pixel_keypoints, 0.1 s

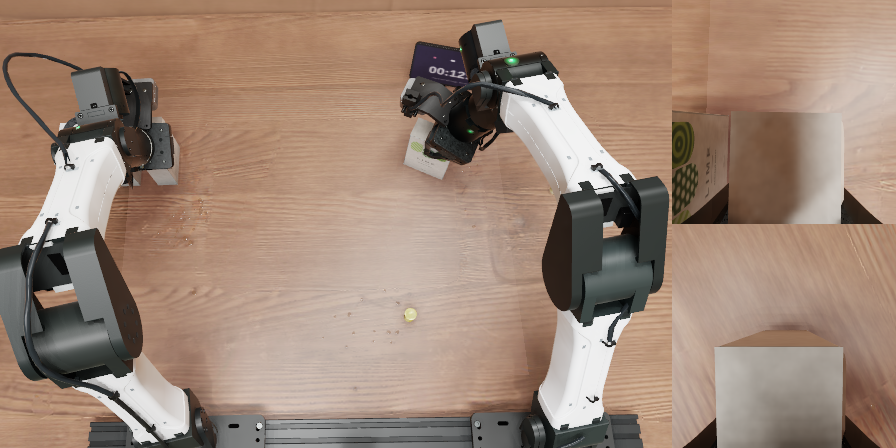R 159 -129 912, -30 18 93, 42 -85 30, 36. L -292 -125 915, 0 -15 99, 100 -4 0, 37. Camera 905, -1 -32 -95

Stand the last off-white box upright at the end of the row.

R638333483592392486604353484 L293387500341385500298388500
